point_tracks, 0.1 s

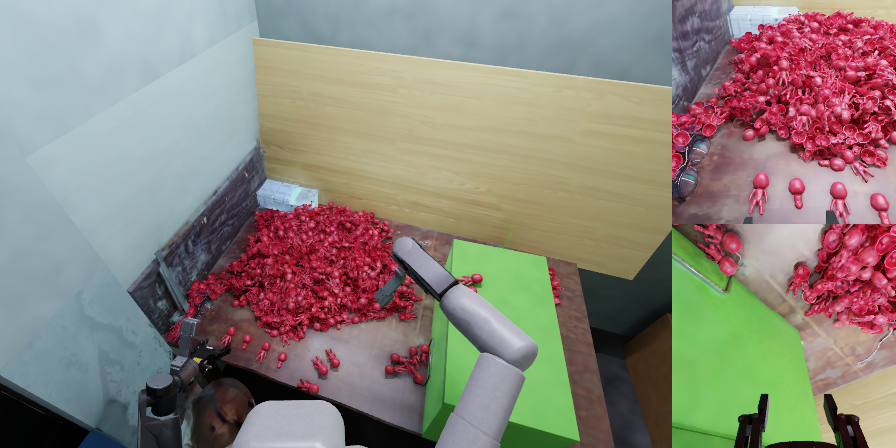R 274 193 1119, 34 42 84, -53 -65 54, 52. L -385 388 1106, 19 -13 97, 97 16 -16, 70. Camera 1235, 0 -70 -71
0: (414.4, 272.1, 1.019)
1: (427.4, 291.7, 1.100)
2: (412.8, 275.2, 1.139)
10: (194.7, 363.7, 0.989)
11: (229.4, 347.3, 1.099)
12: (203.7, 341.3, 1.113)

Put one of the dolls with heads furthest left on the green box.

0: (399.4, 291.5, 1.056)
1: (414.6, 310.3, 1.132)
2: (401.3, 293.8, 1.174)
